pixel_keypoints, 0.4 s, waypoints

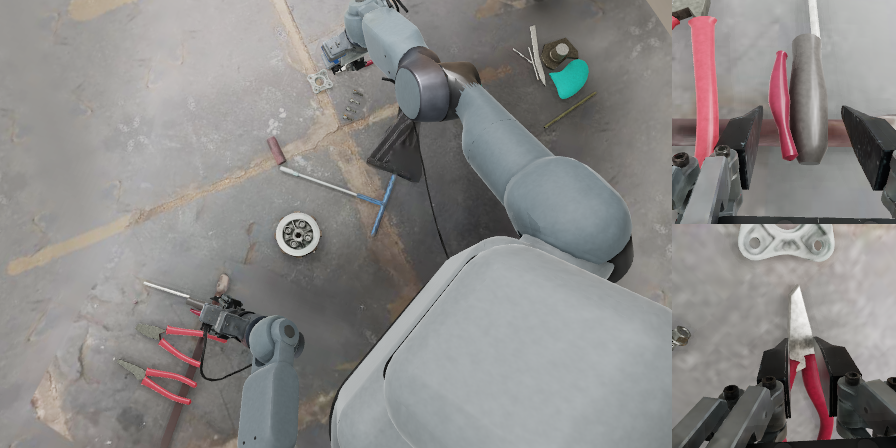R 27 -425 1408, -13 1 99, -47 -88 -5, 17. L -309 209 1281, -63 -8 77, 31 -94 16, 52. Camera 1332, 0 -17 -98

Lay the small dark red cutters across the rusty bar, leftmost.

R517241499512269498509260499 L395646486378606488366653486
